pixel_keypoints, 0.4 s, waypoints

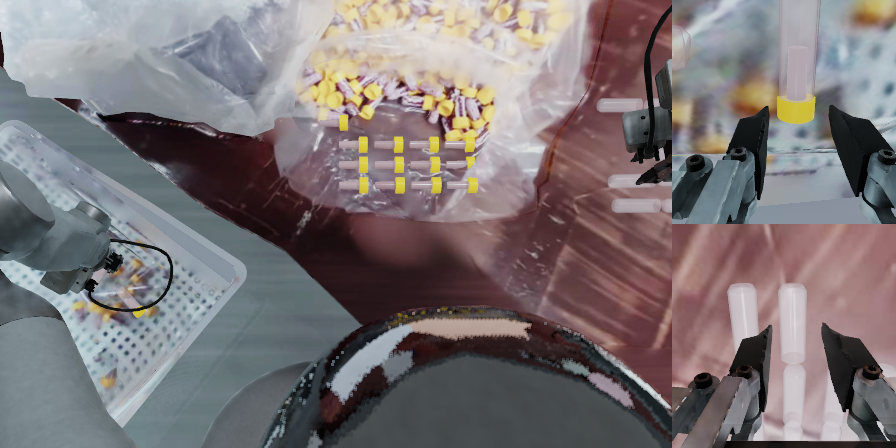R 419 -75 790, 0 29 96, 0 -96 29, 31. L -485 76 1210, -20 17 96, -84 -54 -8, 36. Camera 1233, 0 -29 -96

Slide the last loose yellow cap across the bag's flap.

R850362500804447499798392501 L243513356244521370277537372
